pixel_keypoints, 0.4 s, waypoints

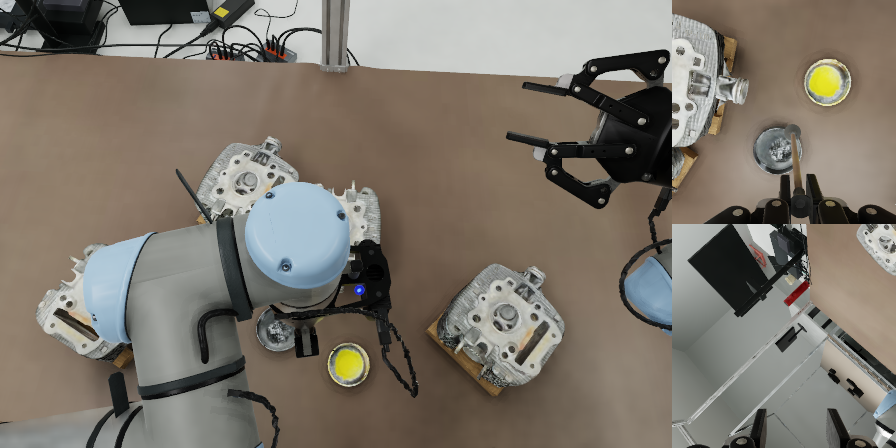R 180 -105 408, -91 -29 31, -18 91 36, 44. L -46 124 598, -5 38 93, 14 92 -37, 15. Camera 846, 3 -40 -92

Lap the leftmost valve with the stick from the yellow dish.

R832379499701278497677387502 L529670494522698499520676491
